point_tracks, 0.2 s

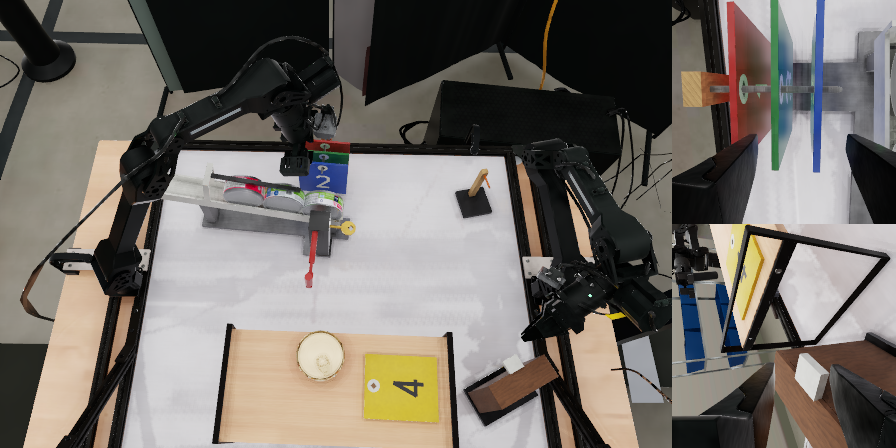R 344 198 878, -75 62 24, 33 4 94, 29. L -58 -155 1025, 21 32 92, -8 95 -31, 45. Camera 1066, 1 -40 -92
0: (586.8, 295.7, 0.850)
1: (529.0, 337.2, 0.855)
2: (527.9, 332.5, 0.901)
10: (291.2, 120.3, 0.914)
11: (306.4, 164.1, 1.015)
12: (309.5, 135.9, 1.035)

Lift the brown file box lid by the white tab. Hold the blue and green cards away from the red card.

0: (586.9, 295.8, 0.850)
1: (529.1, 337.3, 0.855)
2: (528.0, 332.6, 0.900)
10: (291.2, 120.4, 0.914)
11: (306.3, 164.1, 1.015)
12: (309.5, 136.2, 1.035)
